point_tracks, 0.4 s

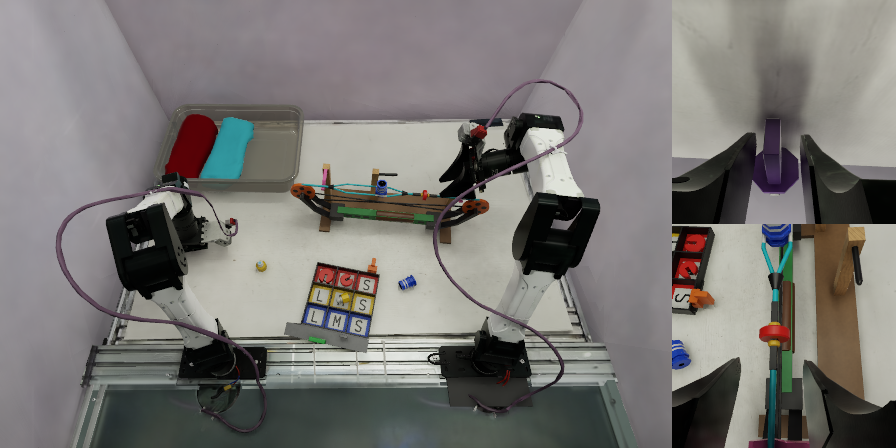R 257 -94 899, -91 14 39, 13 -81 58, 43. L -430 62 1041, -15 51 85, 13 86 -49, 30. Camera 944, -2 -50 -86
0: (499.6, 174.8, 0.852)
1: (445.4, 194.4, 0.881)
2: (444.3, 174.6, 0.918)
10: (169.0, 224.4, 0.940)
11: (178.0, 255.0, 1.029)
12: (179.4, 238.6, 1.054)

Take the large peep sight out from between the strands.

0: (489.9, 168.9, 0.847)
1: (435.4, 188.6, 0.878)
2: (435.3, 168.4, 0.914)
10: (169.0, 224.2, 0.940)
11: (178.4, 249.8, 1.037)
12: (179.0, 243.3, 1.047)
